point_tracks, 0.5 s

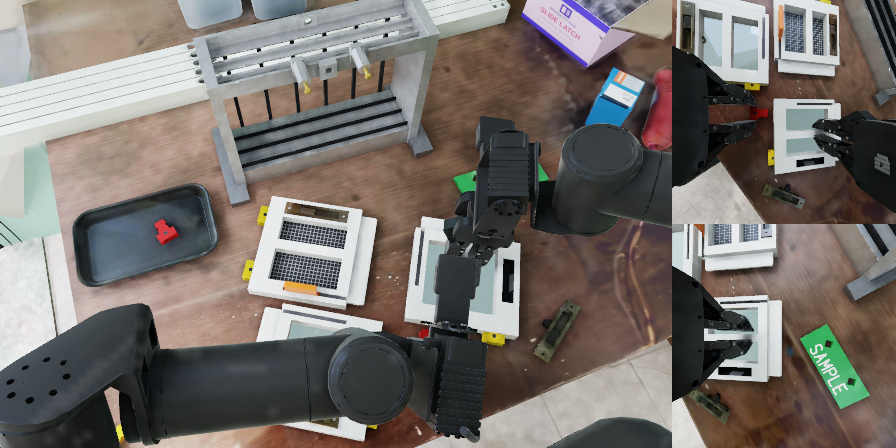R 201 55 824, -1 46 89, 99 16 -7, 16. L 124 181 749, 5 13 99, 99 15 -7, 29. Camera 783, 0 -45 -89
0: (486.9, 224.0, 0.718)
1: (454.8, 257.6, 0.826)
2: (478.4, 261.4, 0.823)
10: (436.4, 364.0, 0.630)
11: (442.5, 356.0, 0.747)
12: (407.3, 350.3, 0.750)

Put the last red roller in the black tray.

0: (486.9, 224.0, 0.718)
1: (460.1, 258.4, 0.825)
2: (473.1, 260.5, 0.824)
10: (398.3, 336.6, 0.595)
11: (396.8, 328.2, 0.714)
12: (381.8, 327.6, 0.714)
